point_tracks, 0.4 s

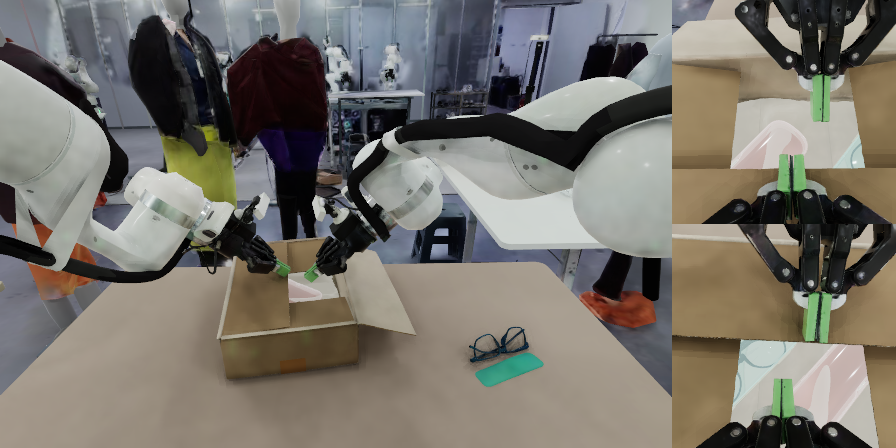R -53 112 808, -73 67 17, -17 -41 90, 0. L -118 102 821, 76 52 38, 16 41 -90, 0. Camera 558, -3 -90 -43
0: (351.9, 239.2, 0.788)
1: (312.1, 277.8, 0.799)
2: (311.2, 272.9, 0.817)
10: (236.3, 242.7, 0.776)
11: (283.2, 272.2, 0.812)
12: (282.9, 267.5, 0.830)

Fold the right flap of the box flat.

0: (351.4, 240.0, 0.788)
1: (311.7, 278.4, 0.800)
2: (310.8, 273.5, 0.818)
10: (237.2, 243.4, 0.778)
11: (283.9, 272.8, 0.815)
12: (283.6, 268.0, 0.833)
